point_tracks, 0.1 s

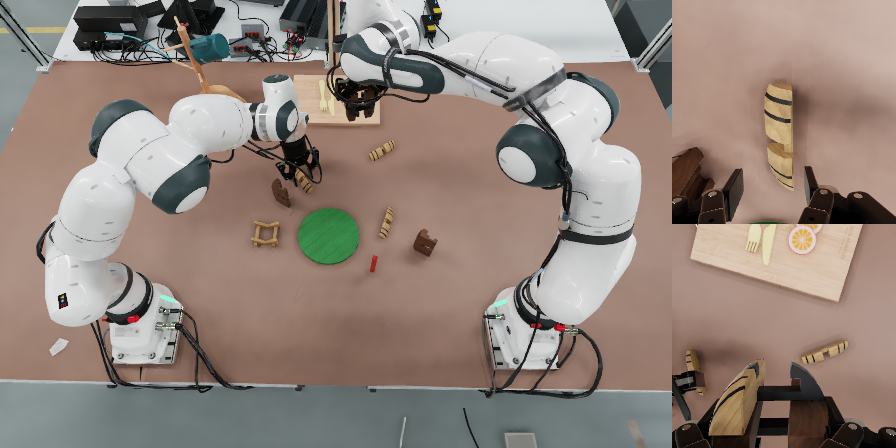R 69 -345 1126, -1 40 91, 96 -24 11, 83. L -107 -144 1279, 14 67 73, 88 -43 22, 55. Camera 1123, -1 -44 -90
0: (363.0, 71.7, 1.017)
1: (342.8, 107.2, 1.120)
2: (377.3, 99.8, 1.132)
10: (295.2, 150.1, 1.192)
11: (313.5, 175.3, 1.287)
12: (292.9, 184.5, 1.271)

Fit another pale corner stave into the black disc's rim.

0: (363.1, 71.8, 1.017)
1: (349.4, 105.7, 1.123)
2: (370.7, 101.1, 1.130)
10: (296.4, 153.1, 1.203)
11: (315.1, 177.4, 1.299)
12: (294.8, 187.0, 1.283)
